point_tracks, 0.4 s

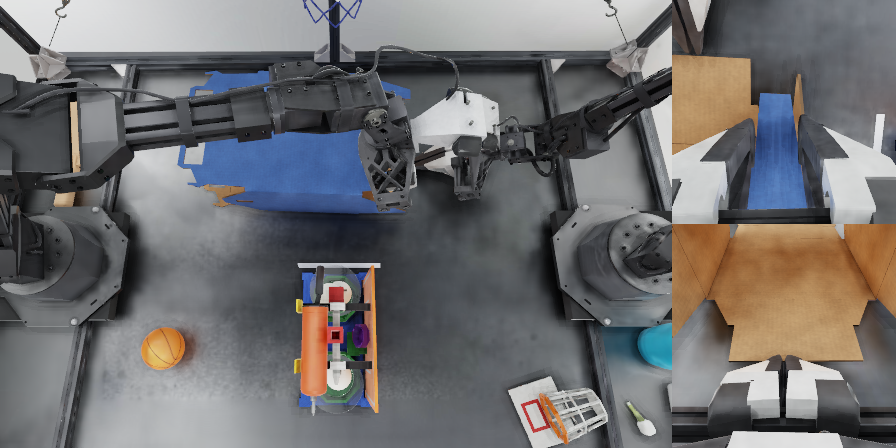R 151 -112 730, -86 9 50, 6 -96 27, 0. L 98 -70 609, 29 28 91, 2 95 -30, 25. Camera 688, -1 -29 -96
0: (485.3, 151.8, 0.670)
1: (417.3, 168.4, 0.728)
2: (417.3, 158.5, 0.733)
10: (385.9, 142.2, 0.499)
11: (400.7, 192.1, 0.602)
12: (398.6, 165.7, 0.616)

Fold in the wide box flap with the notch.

0: (497.4, 153.0, 0.679)
1: (428.2, 167.4, 0.731)
2: (428.2, 157.5, 0.736)
10: (381.2, 134.1, 0.478)
11: (397.1, 182.8, 0.583)
12: (395.7, 163.4, 0.592)
